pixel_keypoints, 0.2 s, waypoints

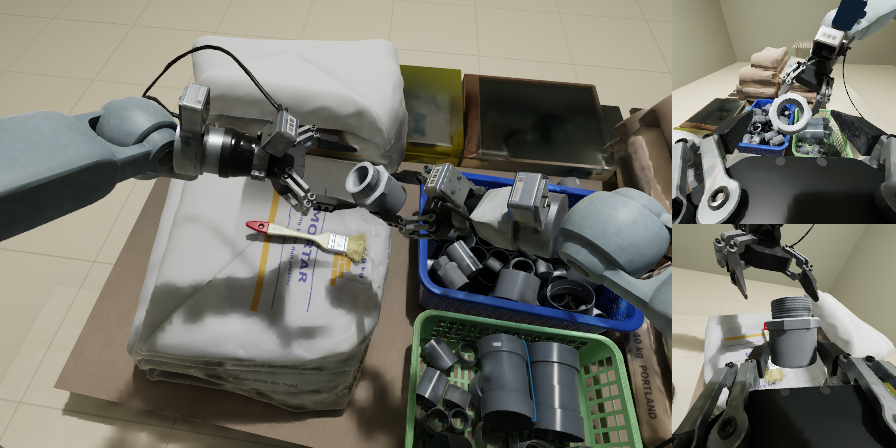R 71 -44 612, -75 -19 63, 40 -89 20, 61. L 30 -67 579, 97 15 21, -2 84 -54, 101. Camera 1036, 0 -54 -84

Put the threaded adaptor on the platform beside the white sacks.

R620477500541474507551441493 L456420538536493530534399532
